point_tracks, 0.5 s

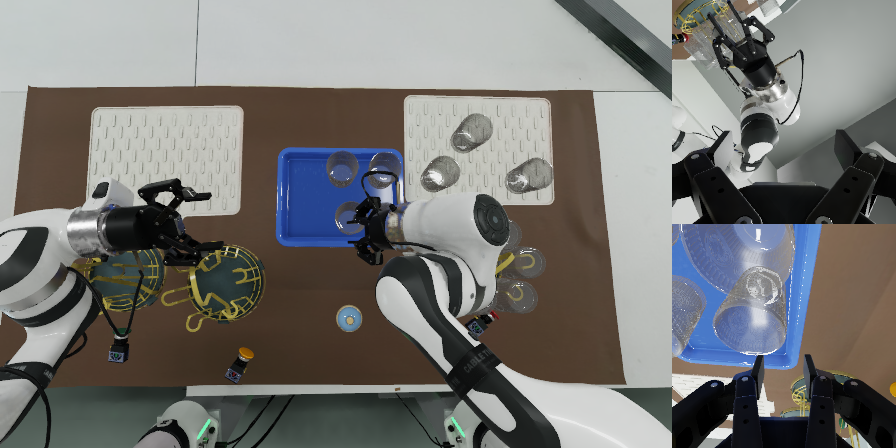R 38 19 718, -47 6 88, 3 100 -5, 40. L -198 -4 538, 100 -8 0, -7 -90 -44, 88. Camera 856, 2 -12 -99
0: (385.9, 229.9, 0.612)
1: (352.6, 218.8, 0.719)
2: (353.5, 245.8, 0.716)
10: (145.7, 227.5, 0.538)
11: (209.2, 191.4, 0.514)
12: (224.5, 249.4, 0.561)

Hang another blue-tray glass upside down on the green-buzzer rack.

0: (381.3, 226.6, 0.611)
1: (346.3, 216.4, 0.715)
2: (347.5, 243.5, 0.712)
10: (145.5, 227.7, 0.538)
11: (209.0, 191.5, 0.514)
12: (224.3, 249.5, 0.561)
